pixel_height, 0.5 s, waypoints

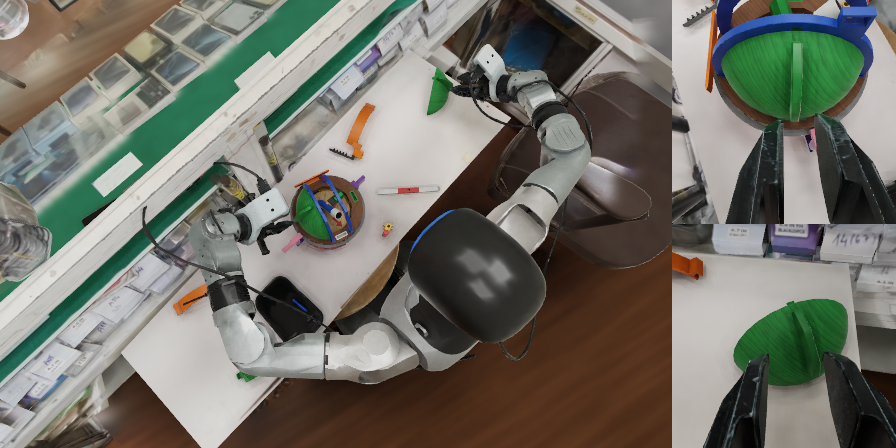R 277 829 536, -67 59 45, 57 3 82, 28. L -98 772 200, 62 72 31, 46 -1 -89, 15. Camera 919, 0 97 24, 100 0 0

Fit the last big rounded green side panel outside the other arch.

R447080071500501498501 L287219147500500500499
